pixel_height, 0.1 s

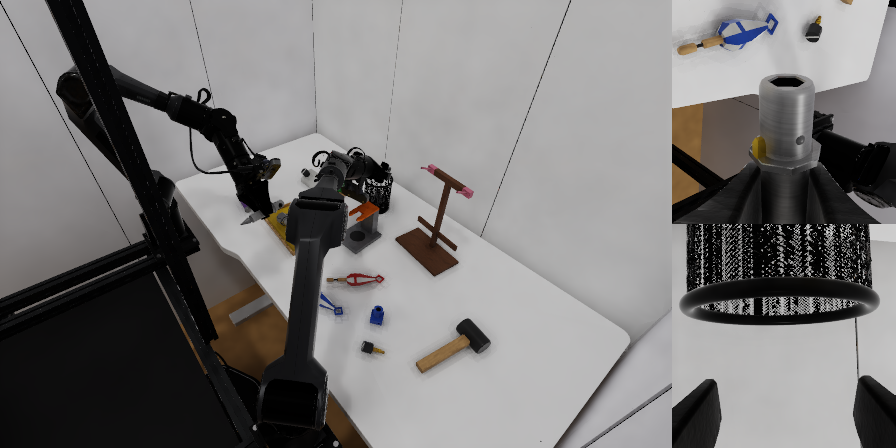R 119 549 857, 55 45 70, -79 -1 62, 60. L -151 493 594, 49 60 -63, 47 -79 -39, 18. Camera 696, 0 67 75, 100 0 0

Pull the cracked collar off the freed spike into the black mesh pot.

R378164157500500501501 L265211202500500500482
